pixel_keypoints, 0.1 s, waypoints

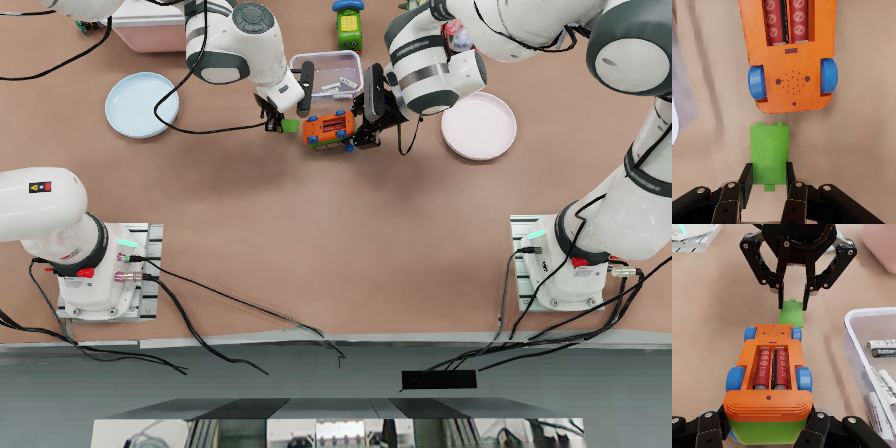R 23 -228 1083, -73 19 66, -1 -96 28, 61. L -141 -249 1102, 1 29 96, -8 95 -29, 35. Camera 1030, -1 -28 -96

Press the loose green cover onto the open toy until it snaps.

R549333500510372505509349495 L434293462440342471442331462
